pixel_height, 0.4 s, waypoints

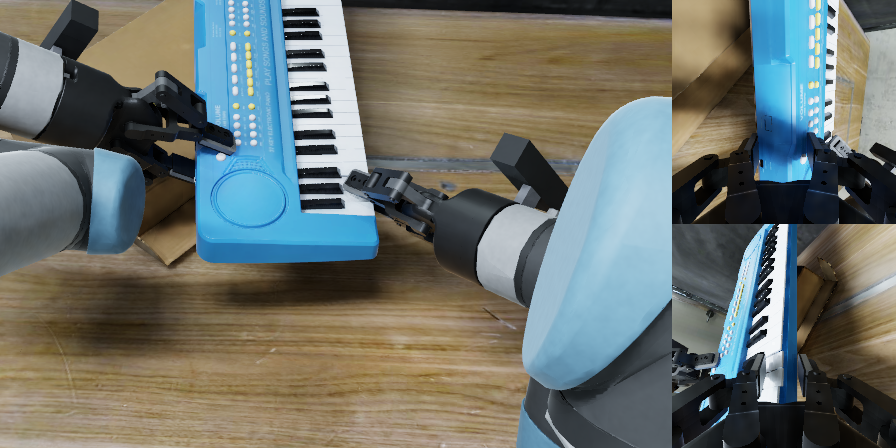R 35 671 538, -67 37 65, 55 83 9, 30. L -124 652 569, 77 62 13, 62 -78 6, 41. Camera 794, 0 80 60, 100 0 0

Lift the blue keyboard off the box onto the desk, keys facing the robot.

R364219124501522500499 L207157140500523500462
